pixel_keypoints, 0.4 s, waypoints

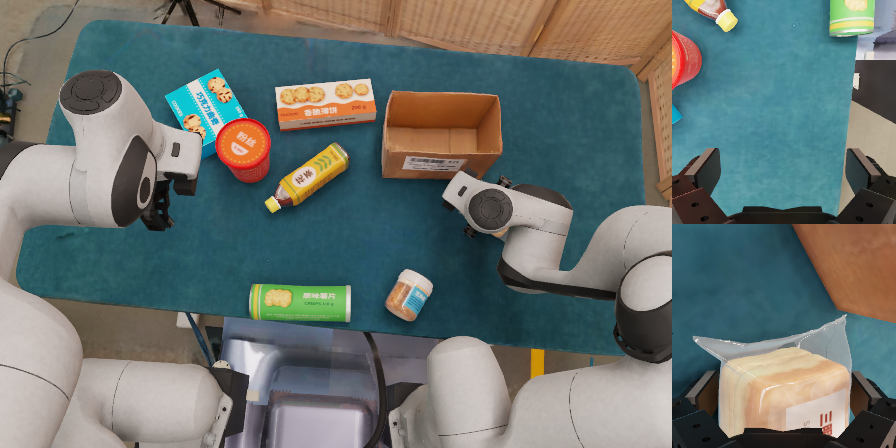R 332 -37 1237, 24 -4 97, 54 -83 -17, 85. L -277 -45 943, 0 32 95, -6 95 -32, 85. Camera 1194, 1 -30 -95

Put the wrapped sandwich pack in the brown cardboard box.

R650477498637503497662447498
